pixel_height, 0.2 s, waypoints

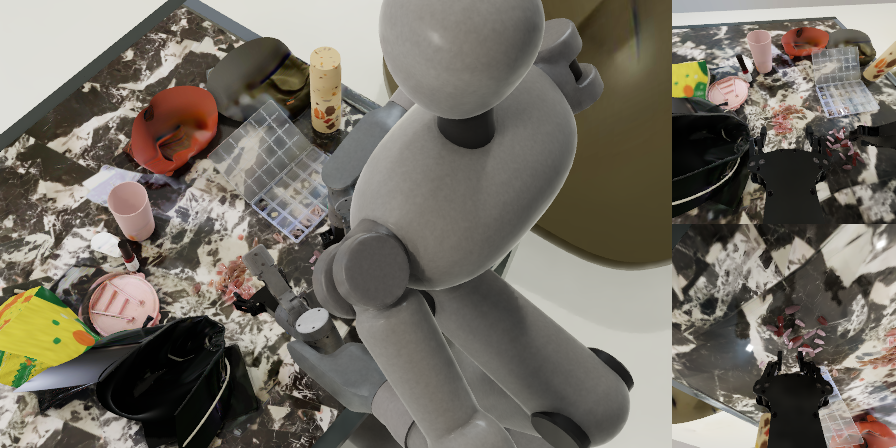R 14 1620 798, 0 100 1, -95 0 -31, 28. L -150 1512 662, -50 60 63, 78 -1 63, 69. Camera 1665, 0 89 46, 100 0 0

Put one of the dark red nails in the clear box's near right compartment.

R328269046499532501501
